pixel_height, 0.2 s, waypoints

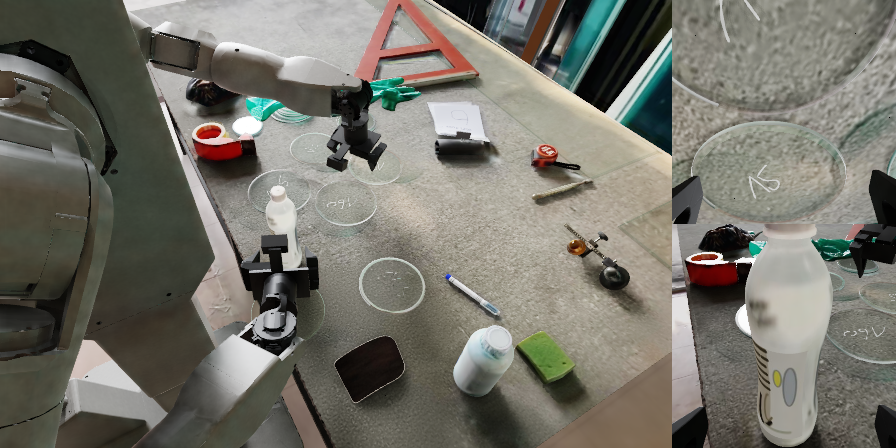R -102 664 494, -7 27 96, 100 -1 7, 89. L 57 726 841, 8 98 16, -86 -2 51, 89. Camera 804, 0 76 65, 100 0 0

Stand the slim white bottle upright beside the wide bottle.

R282254141 L360163073500501500500
